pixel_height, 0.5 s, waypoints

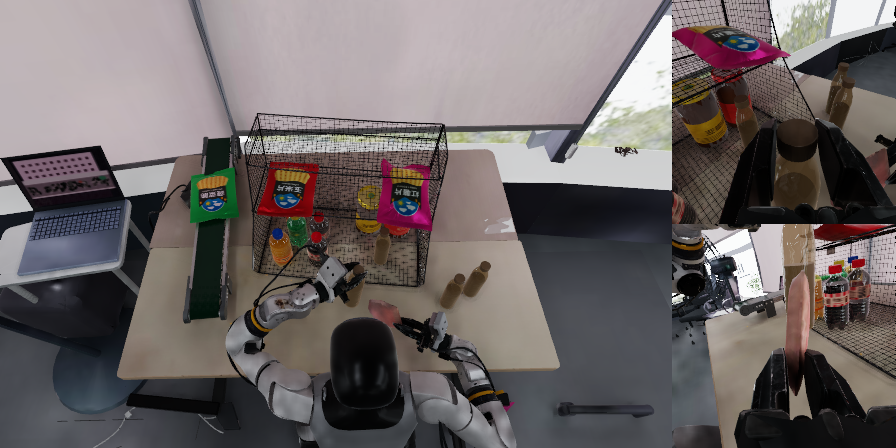R 146 994 356, -90 1 43, 42 19 89, 10. L 47 870 444, 80 18 57, 58 1 -82, 26. Camera 1129, -1 83 55, 100 1 0

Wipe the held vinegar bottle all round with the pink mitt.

R374307172489518507490 L362259257499472499474
